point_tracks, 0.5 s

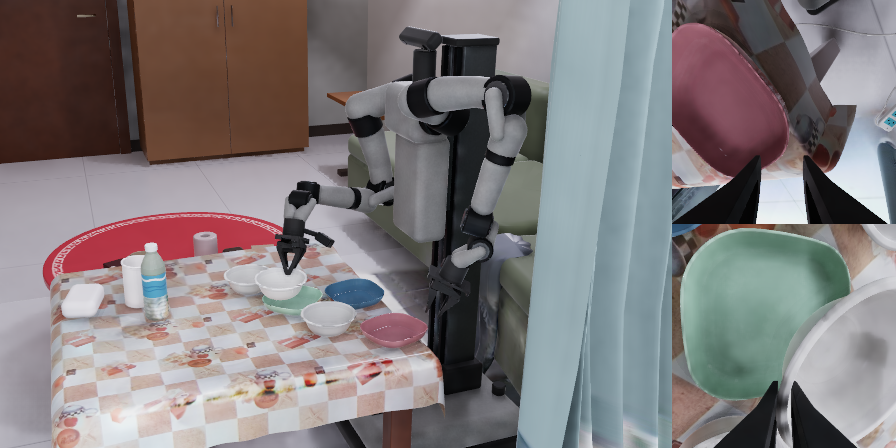R -123 122 1952, -12 99 -7, -25 -10 -96, 8. L 229 203 1752, -38 87 33, 91 41 -4, 26. Camera 873, 0 -94 -34
0: (294.3, 225.2, 1.960)
1: (290.4, 270.9, 1.965)
2: (287.0, 270.6, 1.938)
10: (455.7, 267.2, 1.712)
11: (442.9, 314.6, 1.751)
12: (424.7, 306.5, 1.753)

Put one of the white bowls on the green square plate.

0: (297.8, 225.0, 1.979)
1: (294.4, 270.3, 1.981)
2: (292.4, 270.1, 1.961)
10: (455.7, 267.2, 1.712)
11: (443.1, 314.7, 1.751)
12: (424.5, 306.4, 1.753)
